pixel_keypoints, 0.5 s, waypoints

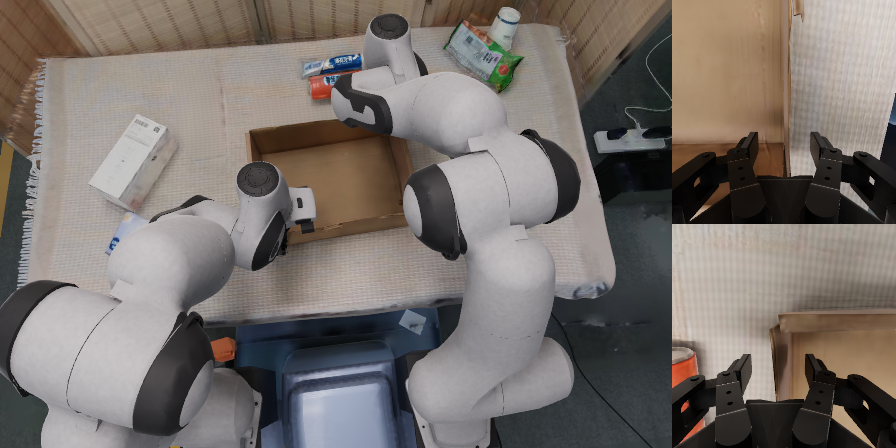R 98 -258 1238, 1 30 95, 16 94 -30, 50. L -125 26 1151, 1 31 95, 16 94 -30, 49. Camera 1184, -1 -30 -95

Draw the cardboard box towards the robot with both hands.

R544300498539333494542349503 L438492499446526504444507494
